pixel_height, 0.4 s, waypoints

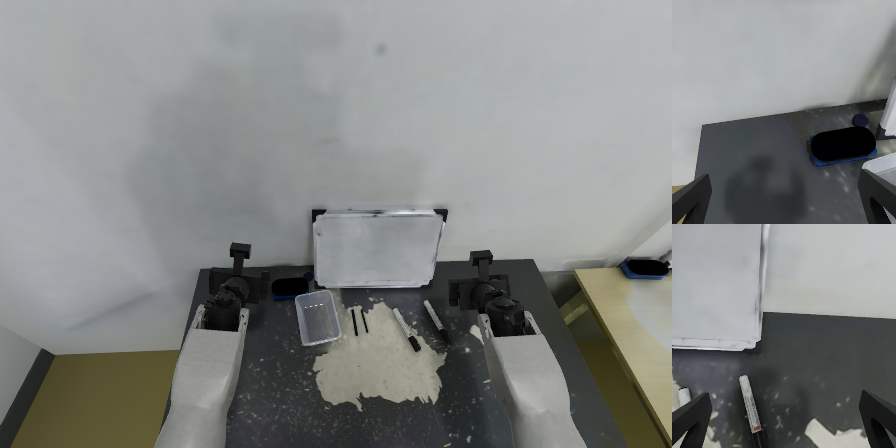R 351 727 437, 9 62 78, 99 -15 1, 89. L -218 716 447, -6 59 80, 99 14 -3, 89. Base. Camera 1001, 1 76 65, 100 -2 0

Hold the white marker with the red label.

L245274285500500500499 B520505500
